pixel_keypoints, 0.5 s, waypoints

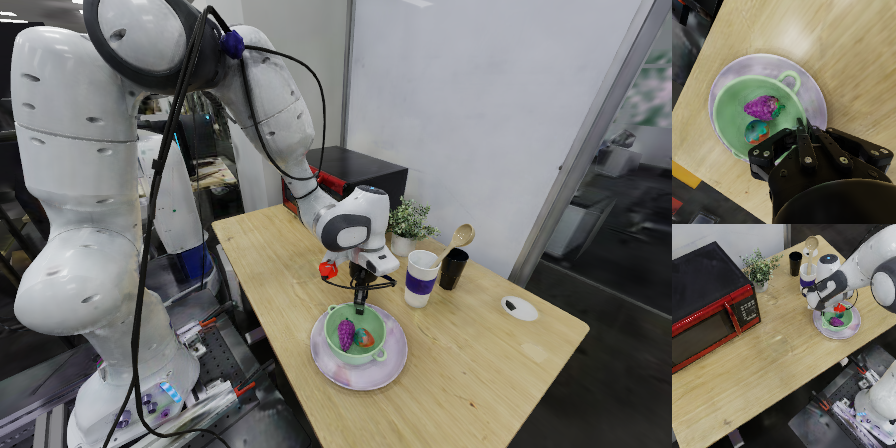R 66 236 704, -5 90 43, 23 -41 88, 6. Camera 606, 0 -86 -51

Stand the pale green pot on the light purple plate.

R530577503525638487527620515
